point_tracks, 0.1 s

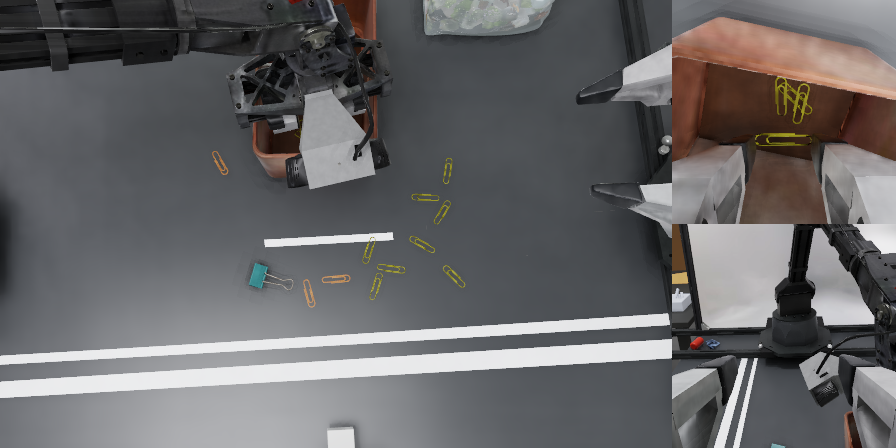R 173 -54 408, -100 4 -9, -6 -97 22, 57. L -24 -115 676, -2 21 98, -97 23 -7, 30. Camera 714, 1 -21 -98
0: (772.9, 136.7, 0.418)
1: (610.5, 198.5, 0.399)
2: (592.6, 86.5, 0.416)
10: (310.9, 67.0, 0.559)
11: (290.7, 122.6, 0.674)
12: (336.0, 112.5, 0.678)

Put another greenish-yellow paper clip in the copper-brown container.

0: (772.6, 136.7, 0.418)
1: (610.0, 195.6, 0.399)
2: (593.0, 88.5, 0.416)
10: (310.8, 67.0, 0.556)
11: (304.7, 119.8, 0.673)
12: (322.7, 115.7, 0.674)
